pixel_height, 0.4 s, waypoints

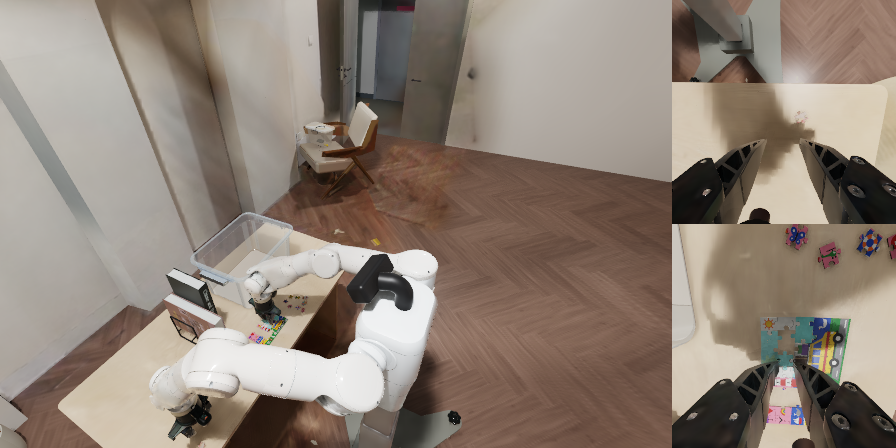R -294 1152 822, -2 100 0, 90 2 -43, 24. L -427 1097 404, 0 100 0, -45 0 -89, 39. Camera 1169, 0 61 79, 100 0 0

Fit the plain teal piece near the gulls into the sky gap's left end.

R267321014500500500476 L199424072500500500501
